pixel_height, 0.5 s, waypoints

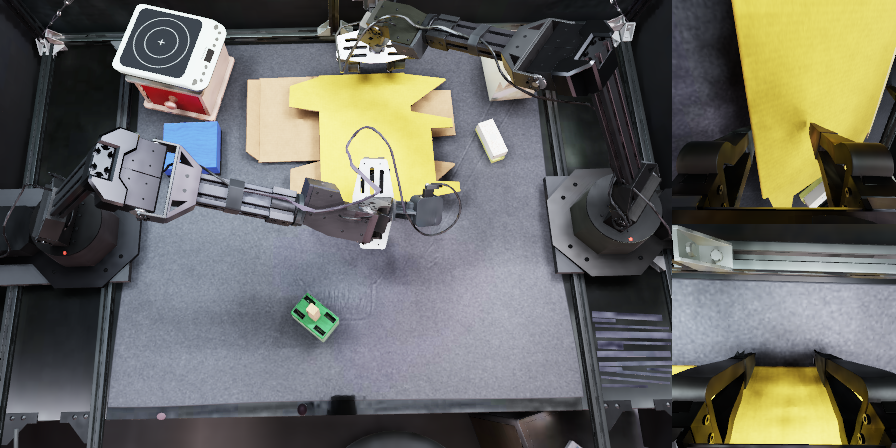R 68 998 633, -1 98 22, 100 0 5, 53. L 65 950 349, 15 84 53, -1 -53 85, 46. Camera 1010, -1 96 29, 100 1 0

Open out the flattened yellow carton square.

R372072011499499500501 L377172086486499499490
